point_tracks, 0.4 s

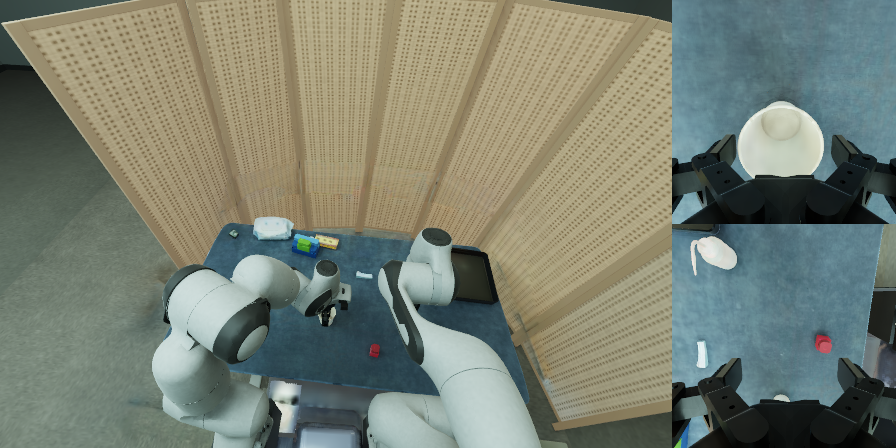R 231 240 908, -3 65 76, -6 76 -65, 85. L -38 356 1109, -3 67 74, -6 74 -67, 85. Camera 1148, 3 -66 -75
0: (415.3, 279.2, 0.816)
1: (404.8, 282.9, 0.942)
2: (408.0, 312.7, 0.874)
10: (326.7, 298.7, 1.020)
11: (325.5, 325.5, 1.074)
12: (327.7, 300.5, 1.144)

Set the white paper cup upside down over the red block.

10: (326.7, 301.0, 1.041)
11: (325.3, 327.2, 1.095)
12: (327.2, 302.5, 1.165)
